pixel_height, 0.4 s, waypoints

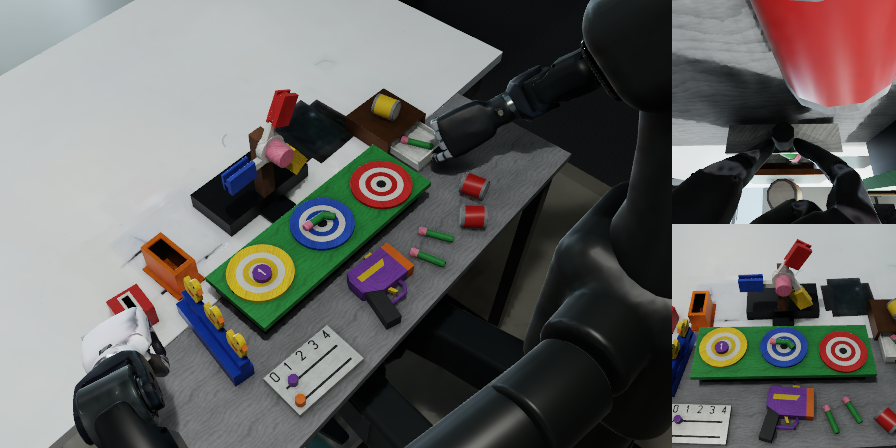R 198 1010 982, -47 75 46, -70 0 -71, 15, tips 12 101 167, 13 136 184, -2 93 119, -22 96 123, -41 100 123. L -221 843 453, 44 87 23, -45 -1 89, 0, tips 31 117 162, 31 142 169, 30 105 106, 50 108 102, 68 113 99. Camera 1036, 0 78 62, 100 0 0

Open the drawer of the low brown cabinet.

R447159024499499499485t500500500 L164357194t500500500i500500500
